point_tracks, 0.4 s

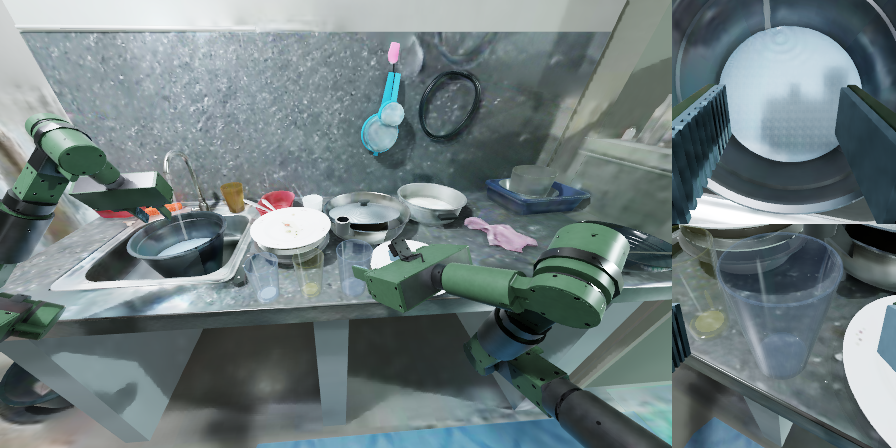R 82 81 463, -44 4 89, 86 -28 44, 86. L -482 -22 612, -12 44 89, 97 -13 20, 48. Base. Head 0 31. Camera 445, -1 -85 -52
0: (423.2, 272.9, 0.356)
1: (355.3, 273.4, 0.440)
2: (396.0, 254.9, 0.487)
10: (124.9, 190.2, 0.506)
11: (170.4, 214.3, 0.619)
12: (141.6, 217.4, 0.605)
base: (0.000, 0.000, 0.000)
head: (0.000, 0.549)

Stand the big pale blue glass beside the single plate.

0: (433.6, 272.1, 0.338)
1: (360.2, 271.0, 0.422)
2: (402.1, 252.3, 0.468)
10: (125.0, 190.2, 0.506)
11: (170.4, 214.4, 0.619)
12: (141.7, 217.4, 0.605)
